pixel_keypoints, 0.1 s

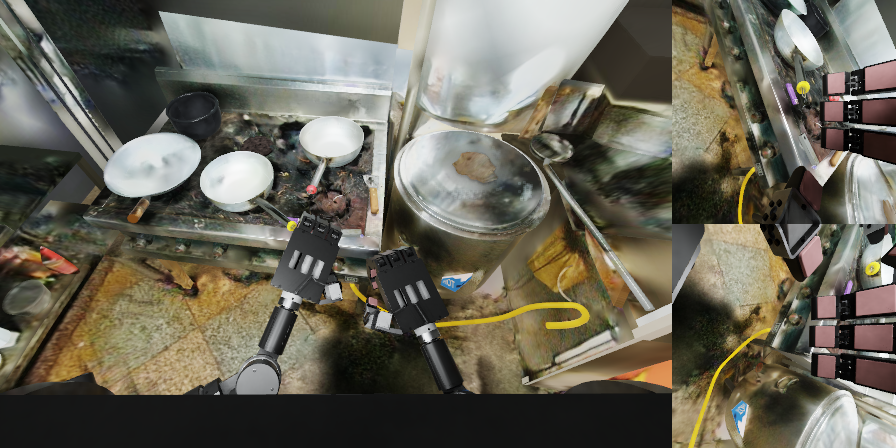R 94 165 797, -90 -10 42, 38 -65 66, 38, tips -24 92 160, -33 129 158, -38 152 135, -35 170 109. L -34 84 815, 79 -4 62, 38 82 -43, 50, tips -24 -98 158, -28 -147 162, -34 -171 140, -33 -188 111. Base. Camera 871, -1 -59 -81

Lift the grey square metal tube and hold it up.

R586612500535610503541587497t500500500i500500500m500499499r500500500 L445557500491565502482534498t500500500i500499500m500500500r500500500 B510499500
